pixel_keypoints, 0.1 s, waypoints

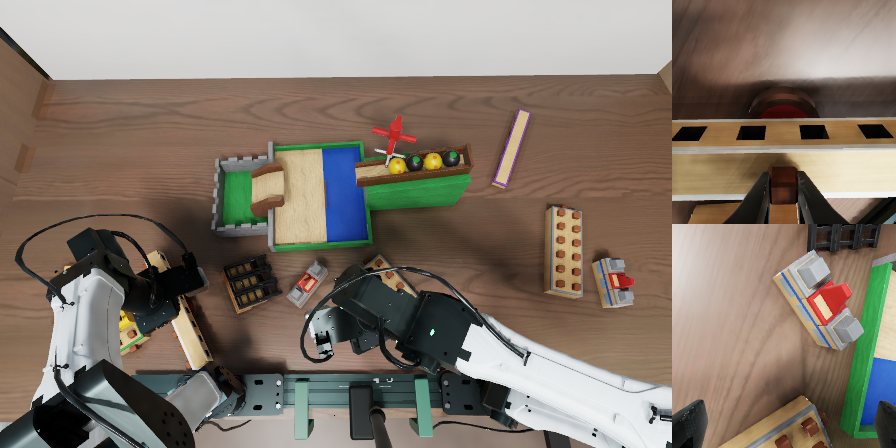R 18 142 653, -42 8 91, -25 -97 -3, 77. L -321 158 724, 2 34 94, 52 80 -30, 13. Camera 806, -2 -34 -94

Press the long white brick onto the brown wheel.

R546635501518663500502579501 L304605499337627502333614496
